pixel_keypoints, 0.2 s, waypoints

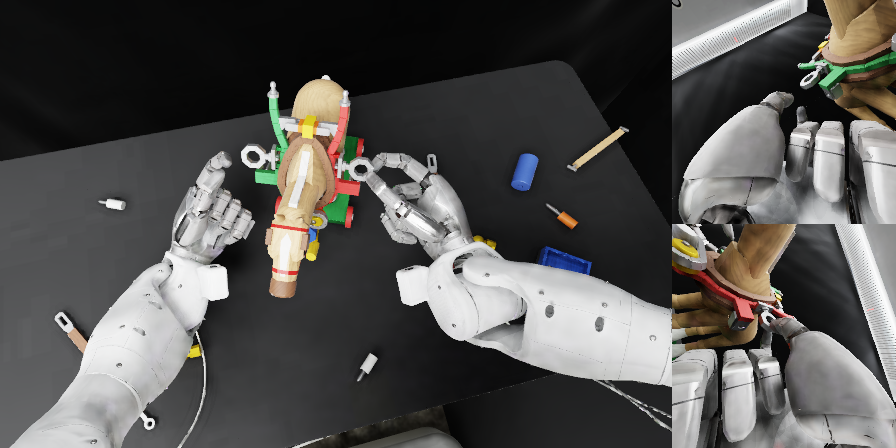R 46 -71 573, -90 -42 -15, -17 64 -75, 6, tips -35 -93 189, -34 -104 189, -18 -80 94, 2 -81 88, 23 -81 82. L -156 -78 603, 57 -57 -59, 15 -63 76, 17, tips -38 86 192, -37 110 192, -17 77 97, 3 78 91, 24 78 85. Camera 727, 0 -34 -94

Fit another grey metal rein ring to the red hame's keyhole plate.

R612478499536409509532433491t498505503i499496502l500500500 L356491501392405503382429498t500501500i500499500l500500500
